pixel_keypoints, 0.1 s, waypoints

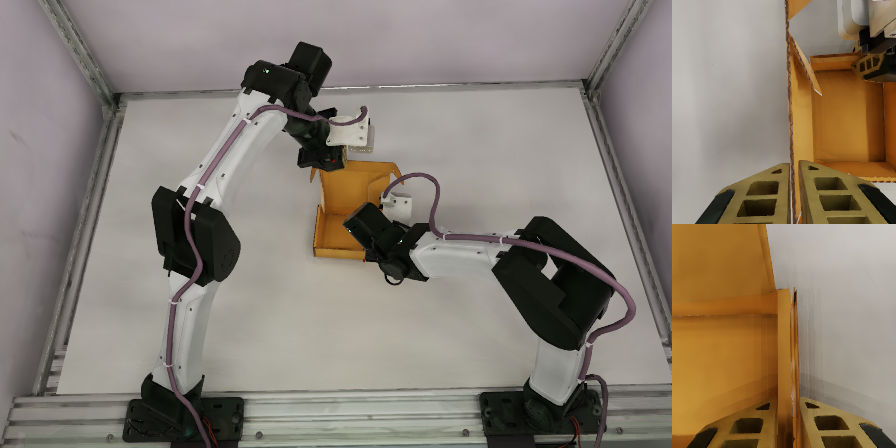R 104 29 1023, 5 -15 99, 100 9 -3, 7. L 9 -115 937, 49 38 79, -9 92 -39, 1. Camera 943, -3 -48 -87

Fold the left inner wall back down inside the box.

R556539500547521500558523500 L471353499504412501505401499
